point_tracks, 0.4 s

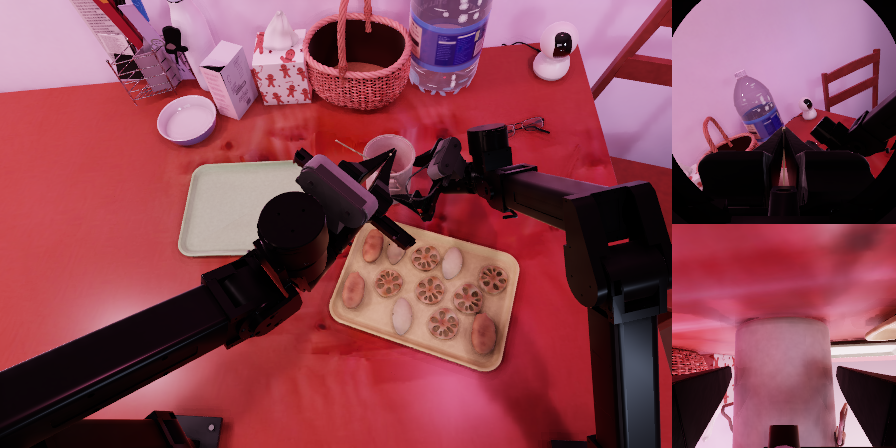R 135 -86 874, -76 -4 64, -41 80 -43, 87. L 65 -82 549, 60 -71 37, 78 63 -3, 1. Camera 778, -9 -49 -87
0: (462.9, 179.0, 0.796)
1: (414.0, 160.2, 0.897)
2: (395.3, 201.5, 0.850)
10: (330.5, 226.8, 0.505)
11: (395.7, 162.5, 0.549)
12: (382.2, 151.6, 0.549)

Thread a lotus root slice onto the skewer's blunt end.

0: (482.5, 173.8, 0.760)
1: (438.4, 165.3, 0.879)
2: (411.8, 197.5, 0.822)
10: (330.5, 226.9, 0.505)
11: (395.2, 162.2, 0.549)
12: (382.6, 152.0, 0.549)
